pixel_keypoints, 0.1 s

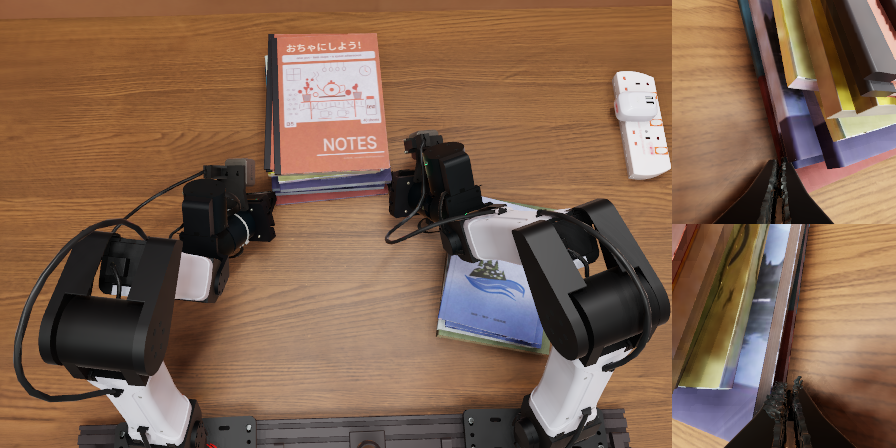R 95 -75 957, -45 -33 83, 89 -13 43, 0. L -112 -43 947, 43 -46 78, 88 3 -47, 0. Camera 897, 0 -32 -95

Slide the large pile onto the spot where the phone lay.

R588487488537458487547457488 L404531491456484487444483491
